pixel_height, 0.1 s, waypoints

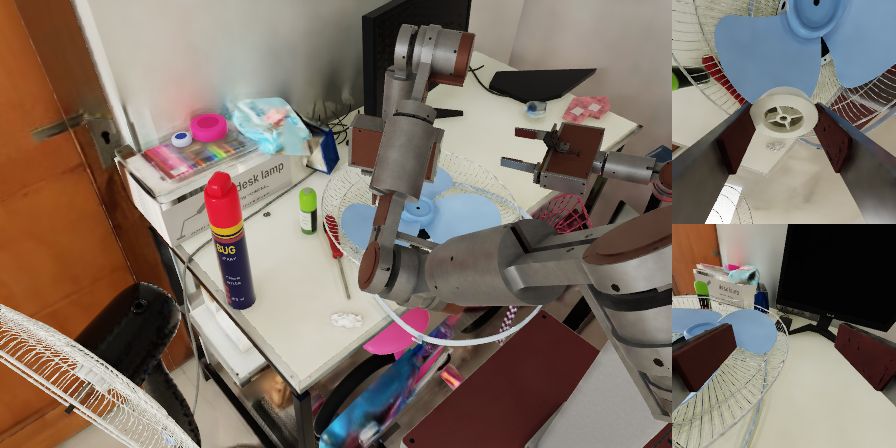R 374 671 888, -85 16 50, 48 -19 86, 84. L 98 659 714, -1 100 -2, 95 0 -31, 47. Camera 816, 0 71 70, 100 0 0

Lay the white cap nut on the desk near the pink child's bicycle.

R499150154498502498500 L405179160502497500455
